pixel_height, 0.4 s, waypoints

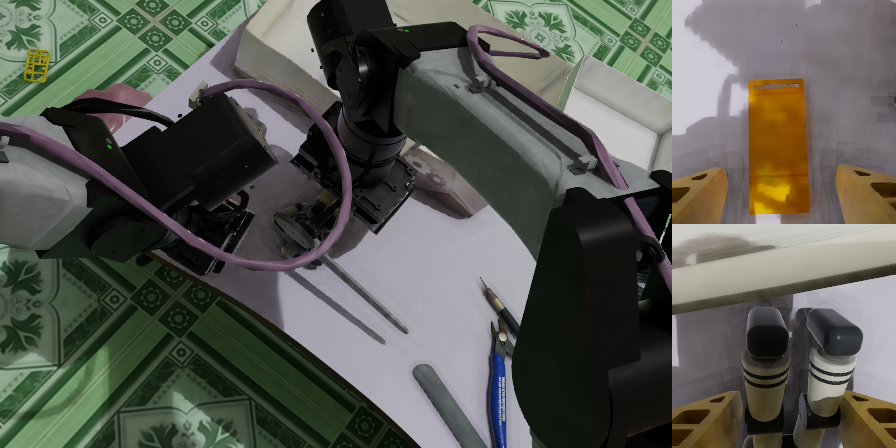R 175 648 373, 11 98 14, 79 0 -61, 48. L 32 643 336, 27 83 48, 88 0 -48, 56. Camera 676, 22 86 45, 97 -25 0

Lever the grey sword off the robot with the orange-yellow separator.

R345199027499498502484 L193214009501497501499
